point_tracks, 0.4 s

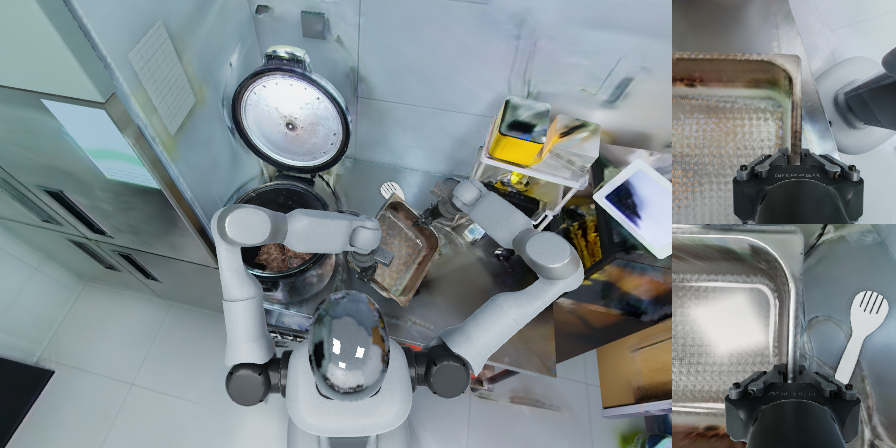R 294 -3 1384, -39 28 88, 53 -71 46, 11. L 116 199 1247, 16 57 80, -52 74 -43, 12. Camera 1374, -2 -52 -85
0: (434.0, 213.5, 1.279)
1: (412.4, 226.2, 1.377)
2: (416.0, 220.2, 1.391)
10: (367.3, 265.7, 1.150)
11: (368.1, 286.7, 1.240)
12: (372.6, 279.0, 1.253)

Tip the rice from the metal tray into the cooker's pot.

0: (432.6, 218.8, 1.317)
1: (415.8, 233.2, 1.417)
2: (417.7, 229.3, 1.427)
10: (373.0, 277.2, 1.191)
11: (379.3, 297.3, 1.274)
12: (381.7, 292.4, 1.283)
